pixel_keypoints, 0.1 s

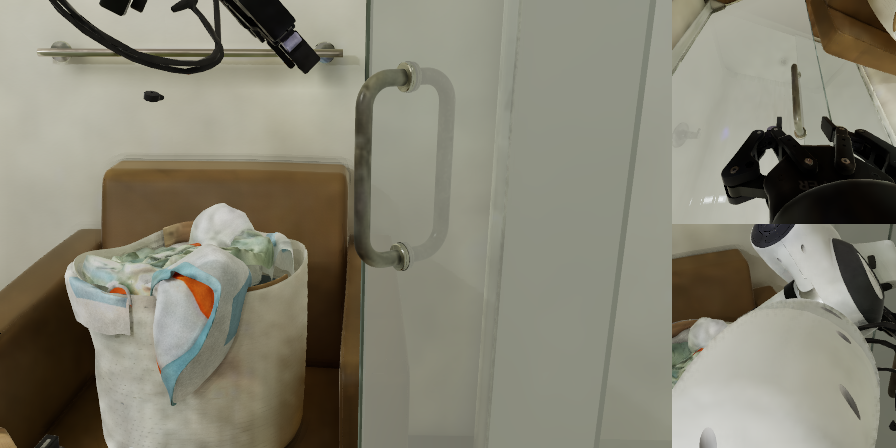R -36 -165 725, 65 66 36, -25 -26 93, 65. Camera 441, 0 -96 -29

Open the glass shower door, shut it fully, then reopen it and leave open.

done
